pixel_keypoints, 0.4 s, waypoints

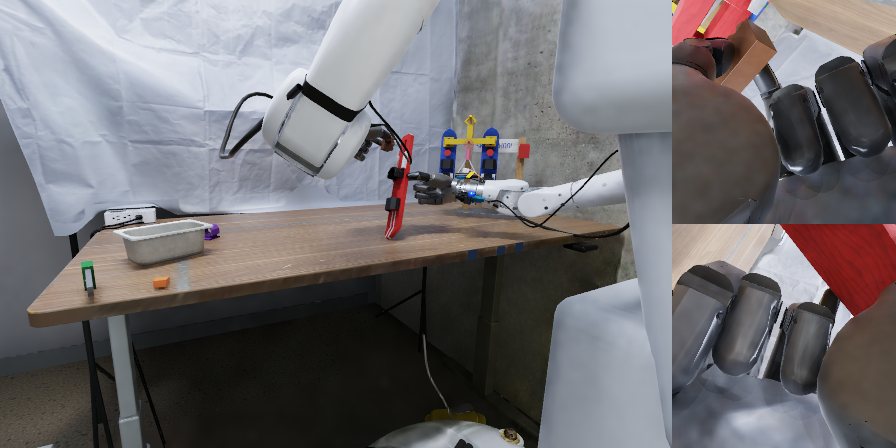R 184 -118 971, -88 18 -43, 43 -7 -90, 50, tips -75 -136 221, -74 -198 222, -31 -144 124, -10 -148 122, 4 -150 111. L 136 -218 963, 87 26 41, -44 6 90, 13, tips -47 149 222, -46 172 223, -23 143 133, -3 147 129, 11 154 117. Camera 228, 0 -98 -20

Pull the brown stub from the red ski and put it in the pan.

R601427500565437480570434522i500500500 L460363409496402429501400442m500500500
